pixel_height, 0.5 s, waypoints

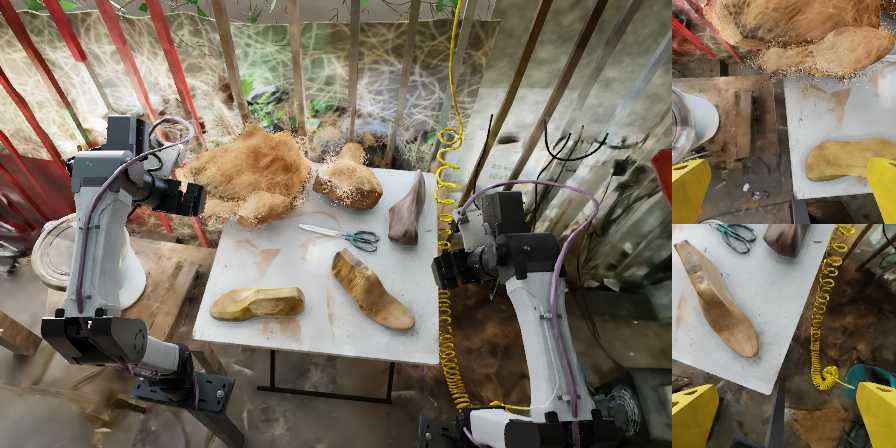R 244 767 427, -12 90 41, 96 0 27, 85. L -324 725 557, 9 89 46, 98 -1 -18, 94. Camera 1028, 0 82 57, 100 0 0

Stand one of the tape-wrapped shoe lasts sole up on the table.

R376269213500430498499
